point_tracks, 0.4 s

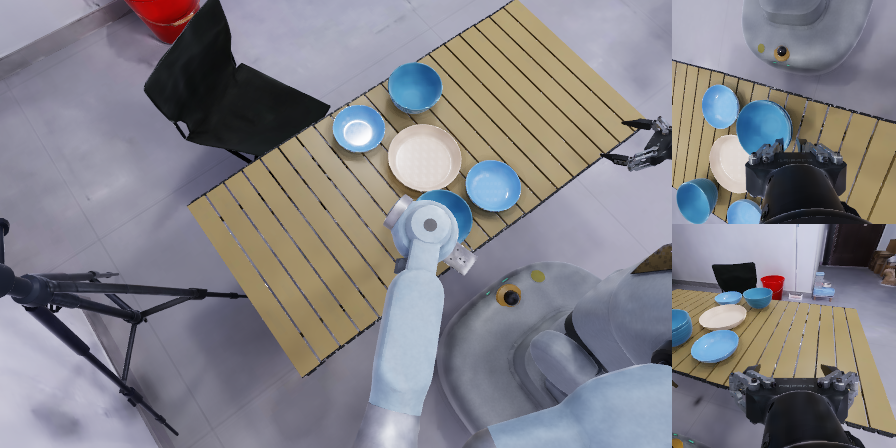R 634 -198 1022, -64 -30 71, 62 -74 24, 104. L 187 30 942, 19 6 98, -59 80 7, 24. Camera 1035, 0 -29 -96
0: (671.4, 147.6, 0.937)
1: (597.5, 157.2, 1.007)
2: (622.7, 119.9, 1.037)
10: (424.4, 236.5, 0.824)
11: (417.8, 246.6, 0.943)
12: (430.4, 230.1, 0.940)

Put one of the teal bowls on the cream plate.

10: (426.5, 238.3, 0.823)
11: (419.6, 248.3, 0.942)
12: (432.4, 231.7, 0.940)
